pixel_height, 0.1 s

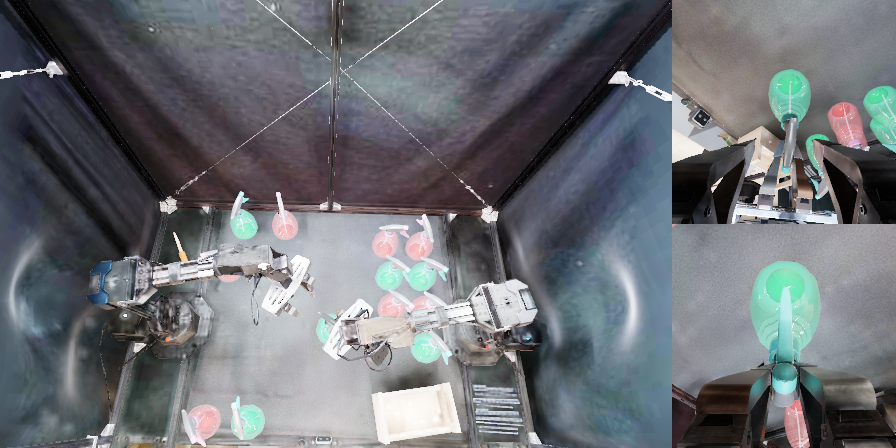R 31 1027 200, -25 94 24, -60 4 -80, 10. L -50 966 241, 34 92 -20, 51 0 86, 51. Camera 1245, 3 90 44, 100 -3 0

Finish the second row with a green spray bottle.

R350330225501510502490 L287291291495494503502
